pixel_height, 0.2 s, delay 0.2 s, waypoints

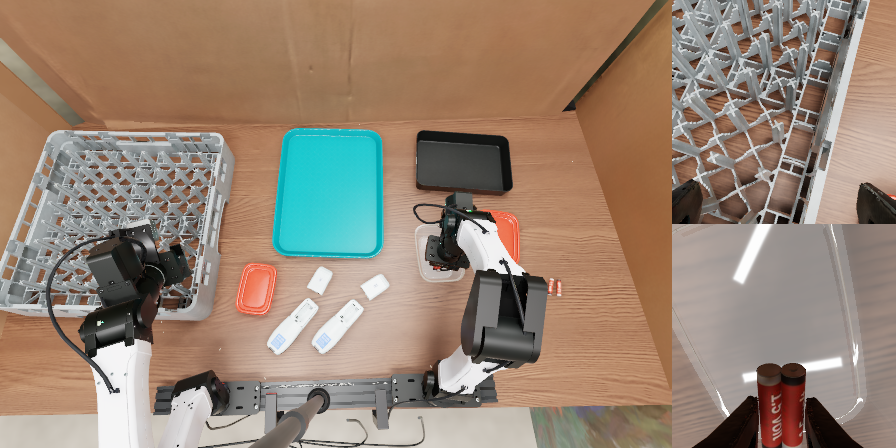R 259 914 257, -1 100 -2, 98 0 -22, 19. L -365 718 220, -19 74 65, 96 1 27, 72. Camera 945, -1 93 37, 100 1 0

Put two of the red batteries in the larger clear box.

R439262031501500499514 L163255227499501500501
